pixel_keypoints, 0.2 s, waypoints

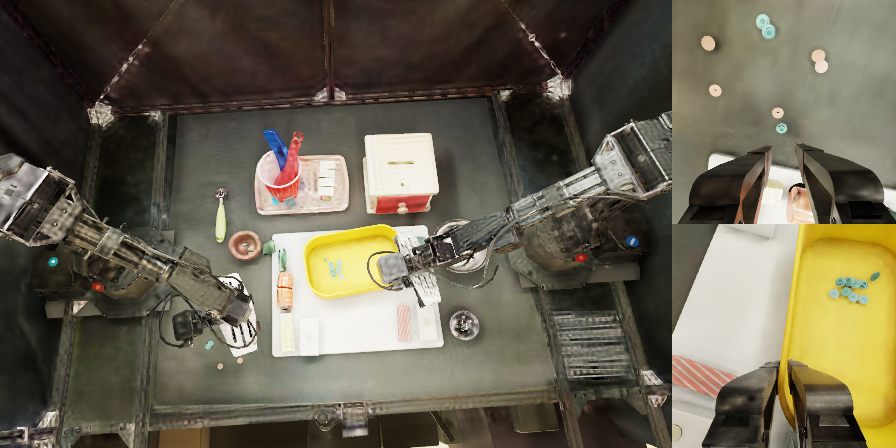R 110 129 941, -53 45 72, -32 -89 32, 5. L -178 201 926, 0 36 93, -30 -89 34, 19. Camera 976, -1 -36 -93

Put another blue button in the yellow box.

R590558500553597501551585499 L402634513412636511415659513
